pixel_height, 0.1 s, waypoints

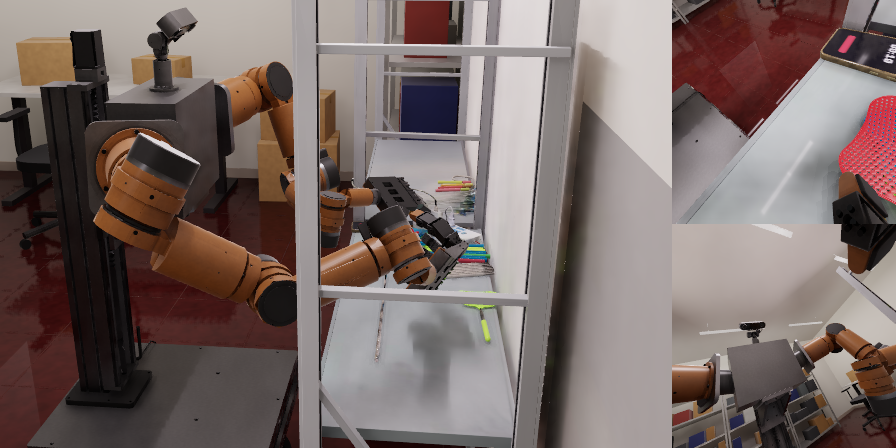R 181 631 1693, -52 -59 62, 15 -77 -62, 116, tips -96 -58 161, -151 -179 143, -128 -201 140, -37 -90 44, -19 -109 35. L 175 813 2142, -22 95 21, 31 -14 94, 135, tips -93 52 164, -168 195 131, -145 219 127, -37 90 43, -18 109 35. Camera 851, 0 34 94, 100 0 0

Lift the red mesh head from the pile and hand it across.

R413229220500500500499t501499500i500500500m500500500r499499498l499500499 L393233037500500500499t500500500i500500500m500500500r500500500l500500500
